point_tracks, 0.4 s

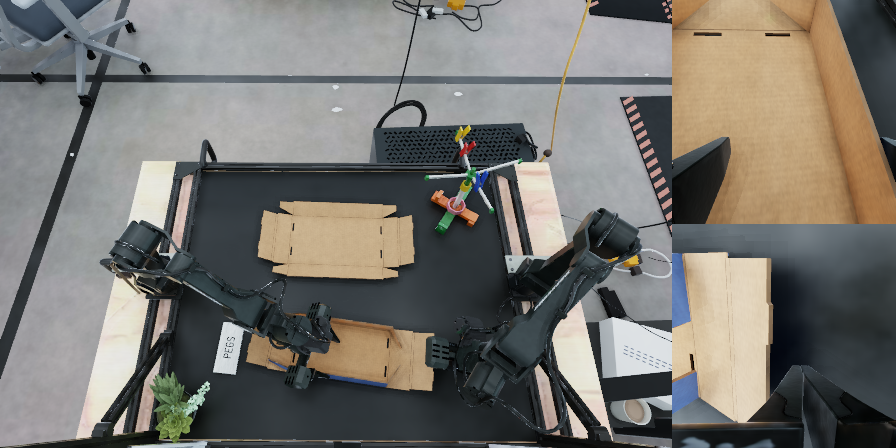R 248 315 926, -41 33 85, 90 28 33, 0. L -14 311 934, 68 56 47, -28 79 -54, 80. Camera 1025, 0 -42 -91
0: (480.2, 358.1, 0.824)
1: (439.6, 359.6, 0.923)
2: (446.7, 361.0, 0.930)
10: (292.1, 335.3, 0.878)
11: (323.7, 379.0, 0.907)
12: (336.0, 337.2, 0.961)

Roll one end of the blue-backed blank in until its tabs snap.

0: (479.1, 358.9, 0.835)
1: (438.3, 359.8, 0.933)
2: (445.2, 361.2, 0.940)
10: (292.2, 335.4, 0.878)
11: (323.0, 379.3, 0.908)
12: (335.5, 337.7, 0.962)
